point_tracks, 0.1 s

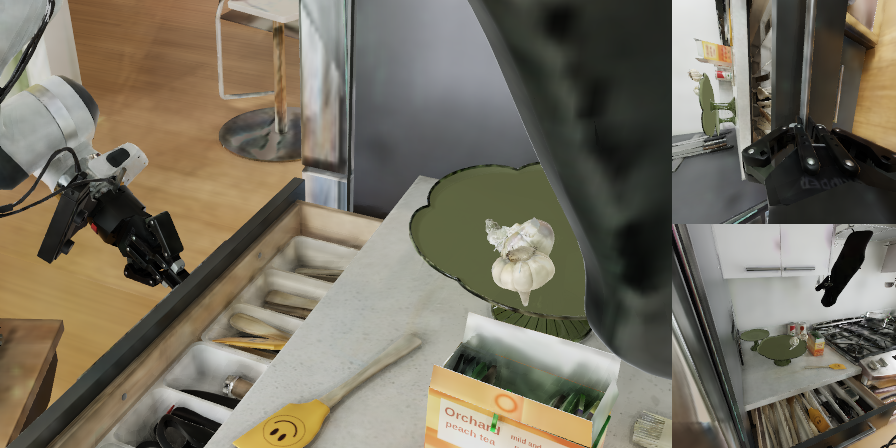R -209 83 1145, 70 69 -17, -46 63 63, 14. Camera 585, 0 -85 -52
0: (125.6, 224.0, 1.166)
1: (187.8, 276.9, 1.134)
2: (179.2, 291.5, 1.156)

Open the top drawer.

0: (118.9, 222.0, 1.171)
1: (178.6, 277.7, 1.144)
2: (173.8, 286.3, 1.156)
